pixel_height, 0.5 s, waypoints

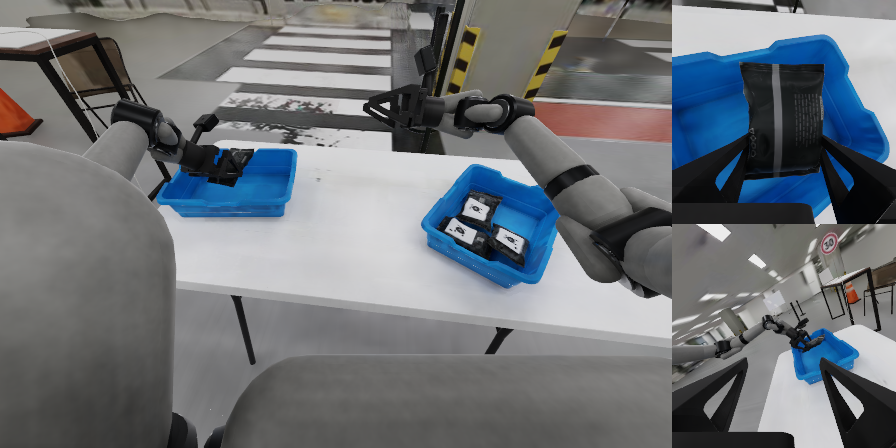R 71 221 541, -99 -9 4, -1 48 88, 89. L -277 412 585, 44 76 48, 88 -25 -40, 76. Base. Camera 501, 0 72 70, 100 -1 0

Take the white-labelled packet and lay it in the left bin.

R372105279500500501501 L233184051487487532484 B500500500
